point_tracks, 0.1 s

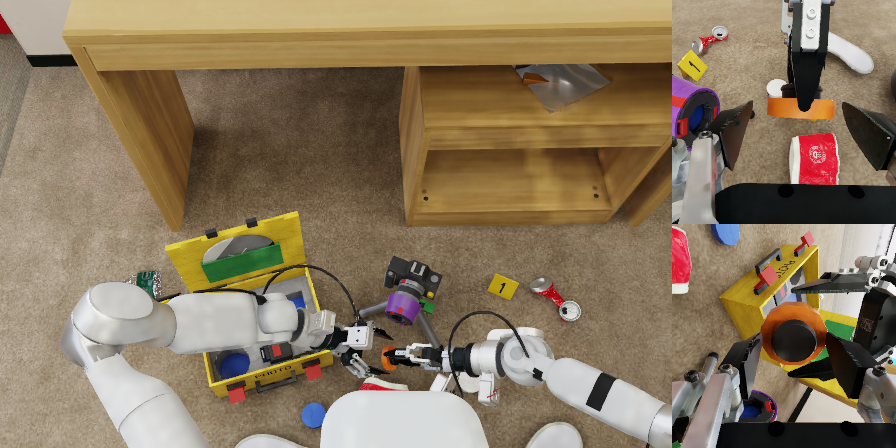R 126 290 1313, -83 9 55, -53 -42 -73, 52. L 115 288 1316, 79 36 49, -16 90 -41, 75. Camera 1581, -1 -47 -88
0: (445.0, 359.0, 1.247)
1: (401.2, 361.6, 1.339)
2: (386.0, 352.9, 1.287)
10: (345.5, 341.4, 1.258)
11: (386.0, 378.1, 1.297)
12: (391.4, 335.1, 1.336)

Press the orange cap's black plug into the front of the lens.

0: (445.0, 358.8, 1.247)
1: (398.9, 360.1, 1.331)
2: (388.4, 354.1, 1.295)
10: (345.1, 342.3, 1.258)
11: (386.5, 369.4, 1.306)
12: (389.7, 344.8, 1.329)
